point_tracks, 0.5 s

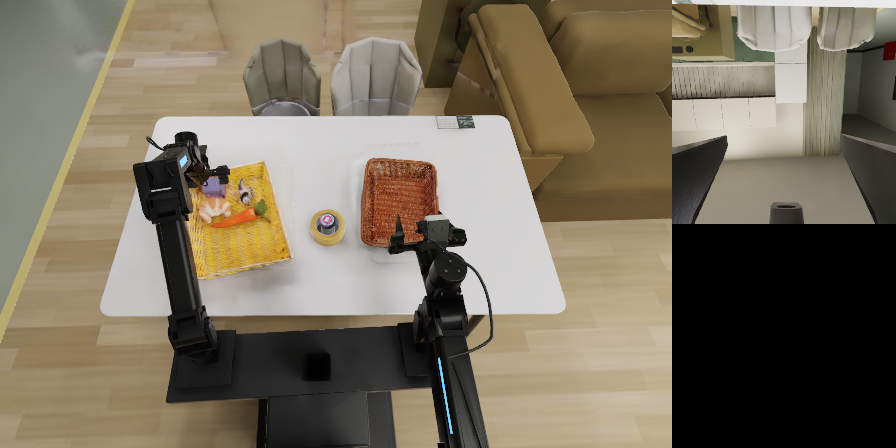R 194 -15 827, -10 -82 56, -99 8 -7, 94. L -419 -132 1175, -3 21 98, -99 12 -6, 87. Camera 1052, 0 -47 -88
0: (432.2, 262.9, 0.760)
1: (443.0, 215.4, 0.830)
2: (395.0, 219.4, 0.823)
10: (197.0, 171.3, 1.058)
11: (193.4, 186.0, 1.172)
12: (226.0, 182.4, 1.178)

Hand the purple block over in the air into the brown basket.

10: (199.9, 174.2, 1.082)
11: (195.6, 188.5, 1.196)
12: (227.9, 184.7, 1.203)
